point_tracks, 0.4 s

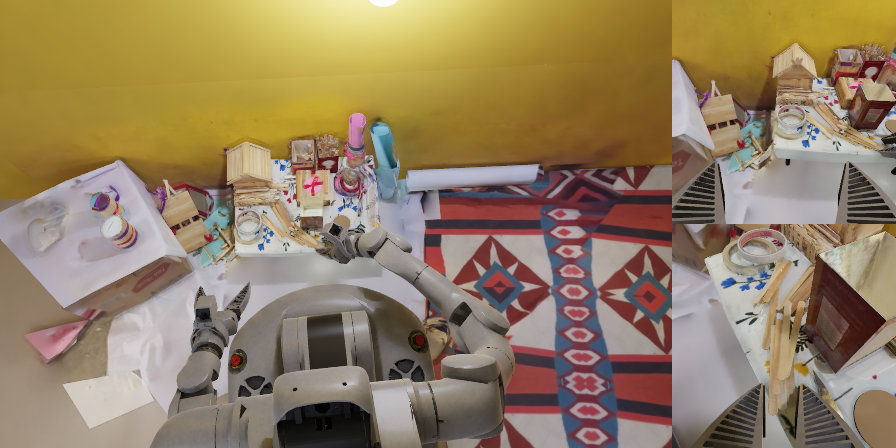R -44 71 1465, -50 5 87, 46 -83 31, 33. L -300 175 1217, -4 -48 88, 100 -9 0, 119. Camera 1411, -1 -36 -93
0: (341.2, 245.3, 1.361)
1: (318.7, 252.7, 1.456)
2: (326.3, 238.9, 1.473)
10: (216.8, 318.0, 1.111)
11: (250.7, 286.5, 1.217)
12: (199.6, 291.0, 1.217)

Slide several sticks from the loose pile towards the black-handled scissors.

0: (344.2, 245.0, 1.337)
1: (321.0, 252.7, 1.432)
2: (328.9, 238.3, 1.449)
